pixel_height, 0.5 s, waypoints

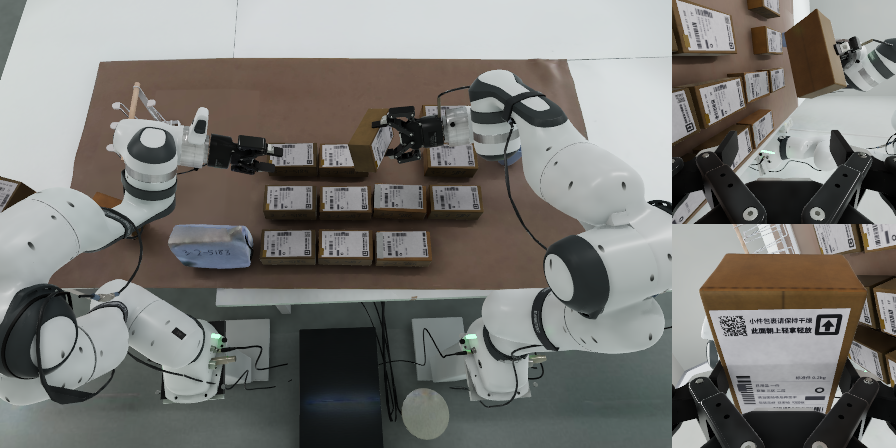R 87 890 576, -97 25 -1, 24 90 -36, 85. L -146 880 513, 94 35 1, 35 -93 -8, 88. Camera 1135, -1 93 37, 100 1 0

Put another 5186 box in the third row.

R367133220481504481459 L246168249502504517501
